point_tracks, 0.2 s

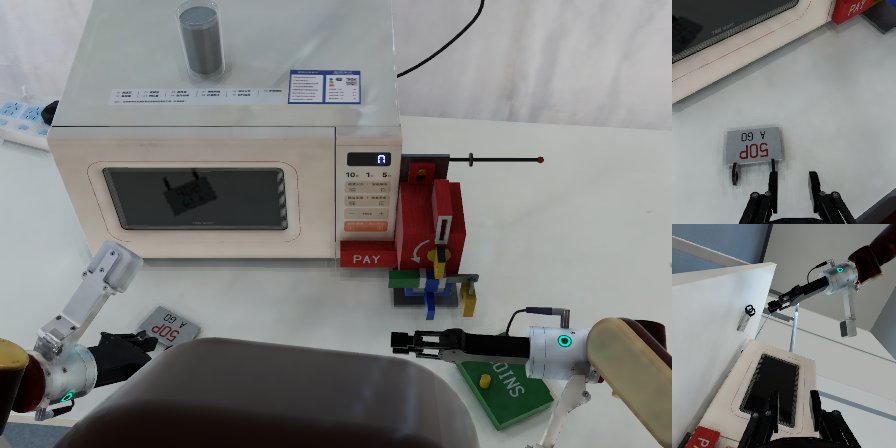R 78 141 922, -99 -4 15, -13 -34 -93, 30. L -224 163 993, 42 1 91, 81 44 -38, 30. Camera 939, 0 -63 -78
0: (506.4, 350.1, 0.904)
1: (403.4, 347.6, 0.946)
2: (401.3, 339.3, 0.899)
10: (92.7, 367.0, 0.884)
11: (173.8, 362.3, 0.983)
12: (145.4, 342.6, 1.003)

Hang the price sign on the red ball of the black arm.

0: (507.4, 350.5, 0.904)
1: (404.5, 347.6, 0.946)
2: (402.4, 339.5, 0.900)
10: (85.9, 369.7, 0.881)
11: (166.3, 363.9, 0.982)
12: (136.8, 344.8, 1.000)
